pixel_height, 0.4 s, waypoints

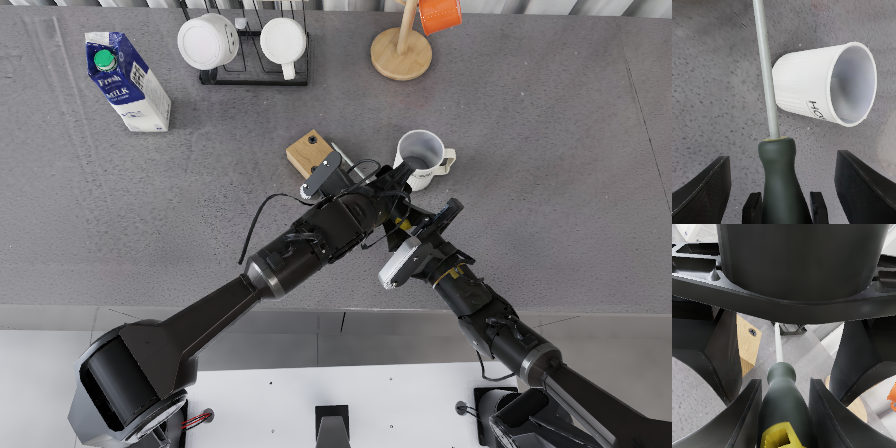R 96 646 246, -54 17 82, 57 -65 51, 27. L 80 647 267, 38 78 49, 61 -61 50, 59. Camera 789, 1 94 33, 100 -1 0

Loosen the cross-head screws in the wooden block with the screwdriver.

R394211143497500502473 L382195148503500501501
